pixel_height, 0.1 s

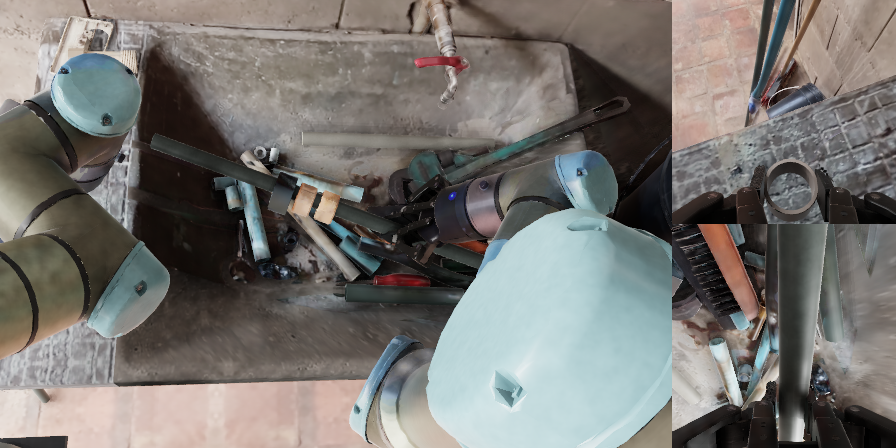R 187 829 350, -50 85 16, -30 0 -96, 23. L -263 789 360, -36 93 11, 29 0 96, 42. Camera 989, 11 91 39, 99 -12 0

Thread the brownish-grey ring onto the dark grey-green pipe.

R393229160500500500477 L075171211490500465460
